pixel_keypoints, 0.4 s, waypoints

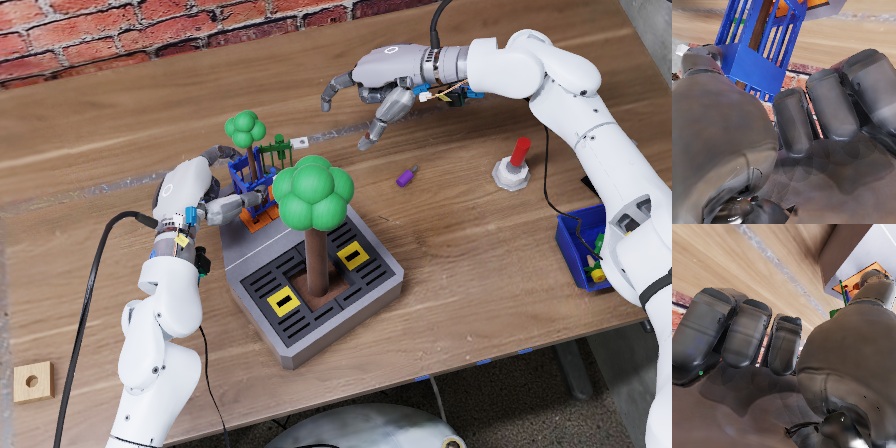R 25 -155 1137, -34 64 69, 60 71 -36, 75, tips -69 -123 232, -67 -214 232, -26 -148 133, -5 -150 127, 11 -158 120. L -133 -68 1102, 54 -2 84, -59 -72 37, 50, tips -79 139 218, -78 201 218, -34 149 119, -15 153 120, 4 157 115. Camera 1112, 0 -46 -89

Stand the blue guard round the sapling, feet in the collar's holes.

R546263501499326499534382501 L359438514411433505419451520t500500500i500499500m500500500
